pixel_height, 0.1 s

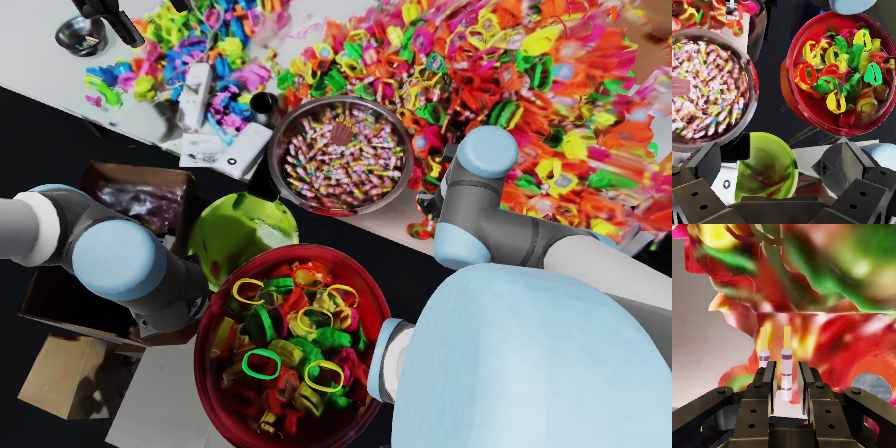R 223 707 354, 5 99 14, 95 0 -32, 17. L -217 316 428, 38 88 -30, -36 -16 -92, 85. Camera 766, 0 90 43, 100 0 0

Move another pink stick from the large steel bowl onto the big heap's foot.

R445213081500500500506 L160022450500500500500
